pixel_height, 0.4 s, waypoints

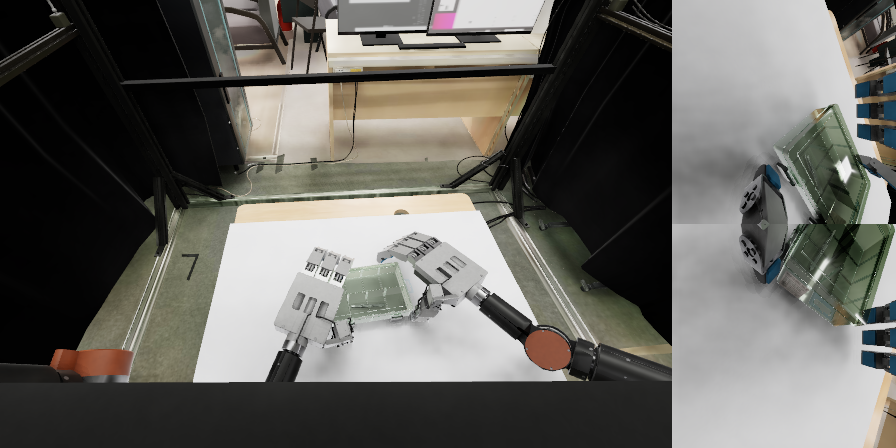R 184 676 330, -6 100 -5, 5 -5 -100, 137, tips -102 -35 149, -161 -197 130, -132 -215 127, -103 -233 125. L -10 655 279, -4 98 18, -19 -18 97, 137, tips -104 38 147, -153 198 131, -122 214 130, -91 229 130. Base. Head 0 50. Camera 701, -1 77 64, 100 1 0

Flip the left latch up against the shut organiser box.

R411295025500500500499t500500500i501501501m501501501r501501501 L334311045500500500502t500500500m500500500r500500500 B500500500
